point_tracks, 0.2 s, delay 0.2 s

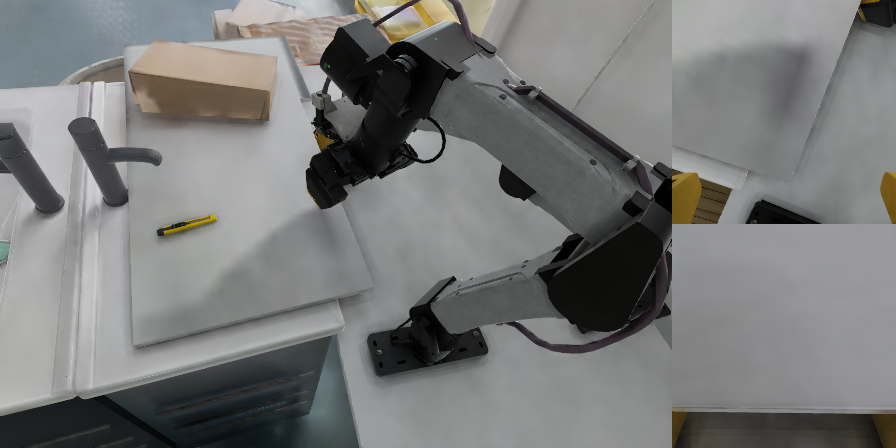R -35 -137 898, -83 51 24, -32 -77 55, 93. L 23 -62 594, -26 38 89, 79 -45 42, 93. Camera 663, 11 -58 -81
0: (365.9, 132.8, 0.870)
1: (328.2, 181.0, 0.867)
2: (313.2, 145.9, 0.929)
10: (380.7, 135.7, 0.488)
11: (380.0, 167.1, 0.618)
12: (320.8, 198.4, 0.570)

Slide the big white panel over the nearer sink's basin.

0: (362.9, 135.2, 0.847)
1: (324.5, 184.9, 0.841)
2: (307.3, 147.7, 0.900)
10: (387.3, 128.4, 0.477)
11: (383.0, 159.3, 0.608)
12: (322.4, 189.8, 0.560)
